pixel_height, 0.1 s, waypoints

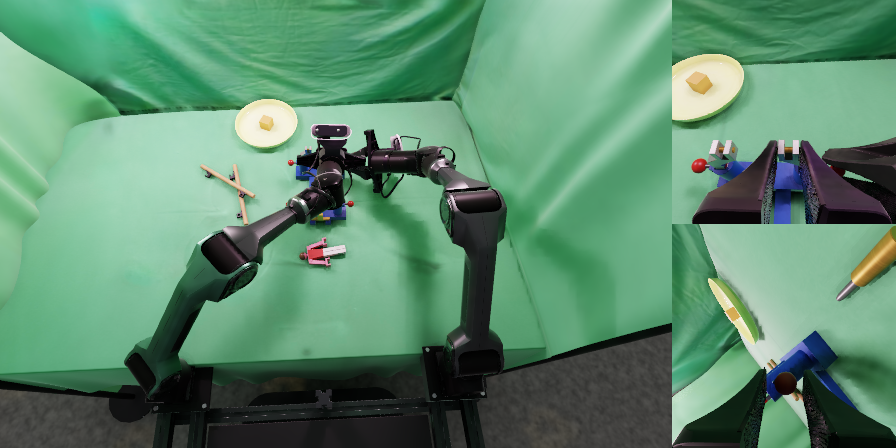R 52 820 606, -80 50 34, 20 75 -63, 29. L -5 763 601, -4 54 84, 100 4 2, 19. Camera 883, 1 89 46, 100 -1 0

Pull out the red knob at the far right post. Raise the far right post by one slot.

R352162063500501499501 L330151116499500500487
